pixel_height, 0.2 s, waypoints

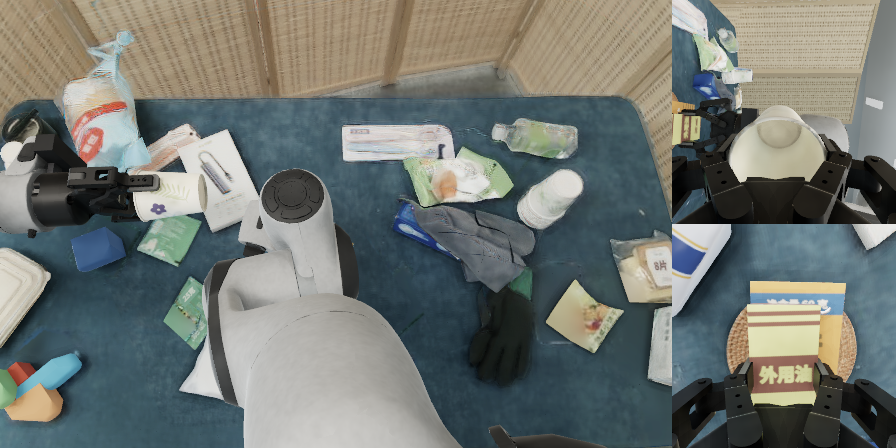R -31 792 226, 2 100 6, 22 -6 97, 49. L -233 599 264, 100 -1 6, -1 -100 -1, 68. Camera 858, 2 94 35, 100 -2 0

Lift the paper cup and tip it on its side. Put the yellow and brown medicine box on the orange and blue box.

R310253063503500500460 L159195260499501501500
